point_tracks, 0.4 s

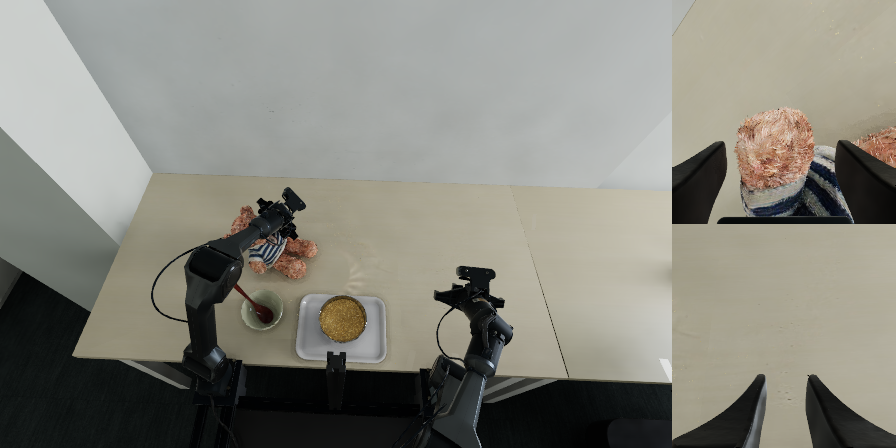R 327 169 920, 7 -17 98, 99 11 -5, 25. L -191 -11 1142, -19 5 98, 68 73 9, 71. Camera 1050, 1 -56 -83
0: (475.7, 306.9, 0.802)
1: (452.1, 287.5, 0.921)
2: (469.5, 289.6, 0.919)
10: (278.4, 218.1, 1.025)
11: (287.0, 230.7, 1.147)
12: (267.5, 210.4, 1.138)

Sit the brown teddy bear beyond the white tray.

0: (477.6, 305.4, 0.799)
1: (454.5, 285.5, 0.919)
2: (472.4, 287.7, 0.916)
10: (278.5, 217.4, 1.025)
11: (279.6, 222.1, 1.144)
12: (275.2, 217.7, 1.142)
